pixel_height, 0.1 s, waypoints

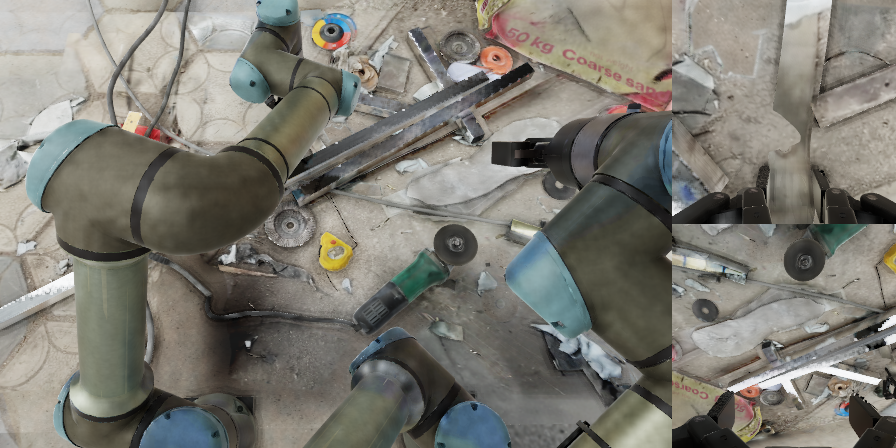R 271 543 295, 2 87 50, -100 3 -2, 88. L -94 954 631, 0 100 0, -80 0 -60, 35. Camera 974, 1 94 33, 100 -1 0

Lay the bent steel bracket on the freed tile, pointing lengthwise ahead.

L282095058500499500465
